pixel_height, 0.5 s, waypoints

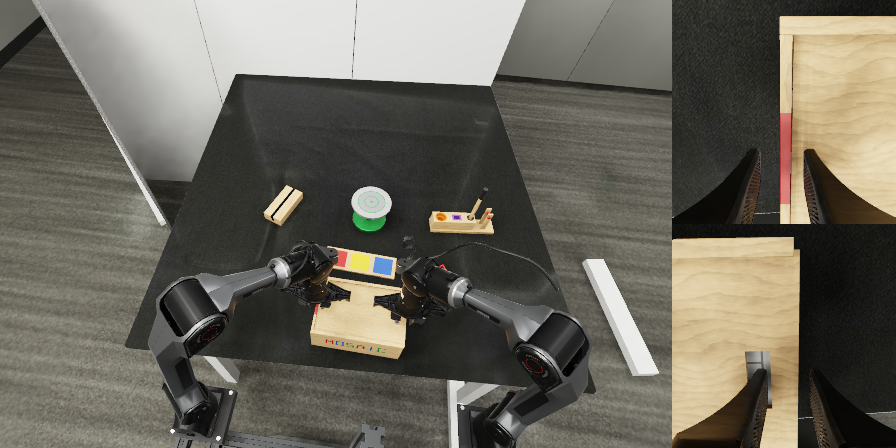R 186 902 347, 1 100 -1, 99 -1 -16, 26. L -31 895 384, 1 100 4, 99 0 -16, 24. Camera 999, 2 82 57, 100 -2 0

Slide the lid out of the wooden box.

R406317096500500500492 L316302104500500499476
